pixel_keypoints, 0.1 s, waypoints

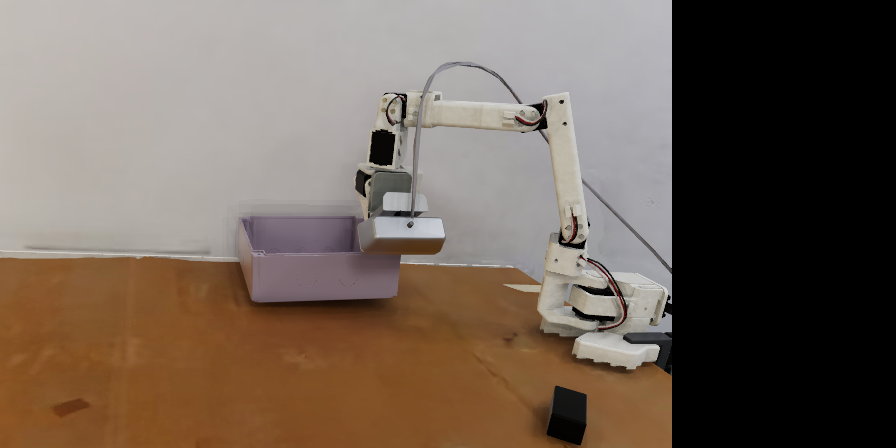R 41 24 716, -9 97 24, 97 2 26, 2. Camera 274, 14 -95 -28

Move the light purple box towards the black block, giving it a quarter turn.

R546358499526521500541521499
